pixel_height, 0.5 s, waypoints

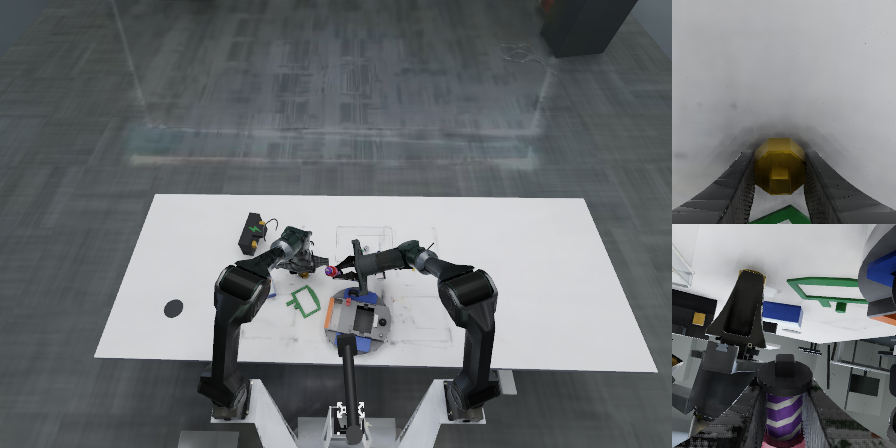R -13 951 429, -89 45 -3, 13 18 -98, 19. L -124 1041 471, 2 100 -1, 100 -2 4, 27. Camera 1059, -2 85 53, 100 2 0

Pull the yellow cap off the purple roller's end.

R338272109500499500481 L303273018501500501517
